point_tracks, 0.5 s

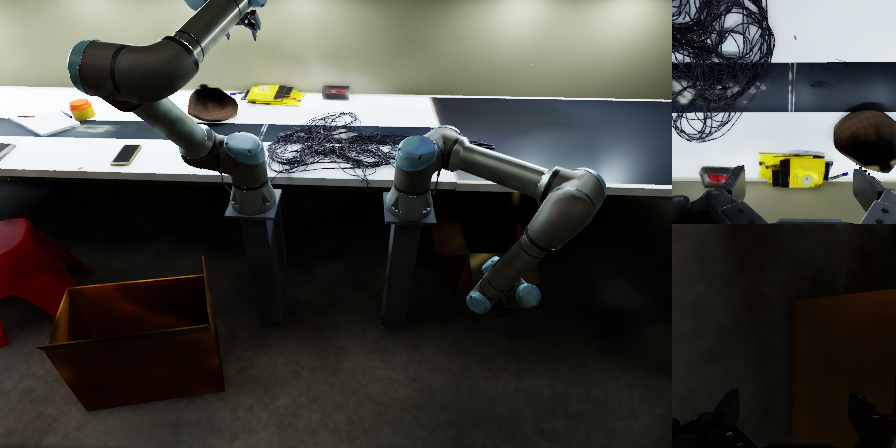R 642 302 1589, 4 22 98, 4 -98 22, 88. L -321 -637 1345, 3 34 94, -100 -3 5, 87. Camera 1419, 0 -77 -64
0: (506.2, 297.7, 1.472)
1: (495.4, 312.4, 1.578)
2: (494.2, 285.4, 1.601)
10: (232.3, 7.7, 1.233)
11: (226.7, 37.8, 1.348)
12: (257.7, 38.0, 1.343)

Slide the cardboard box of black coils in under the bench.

0: (504.7, 294.0, 1.483)
1: (493.8, 308.5, 1.589)
2: (492.8, 281.7, 1.612)
10: (232.3, 7.7, 1.233)
11: (226.7, 37.7, 1.348)
12: (257.7, 38.0, 1.343)
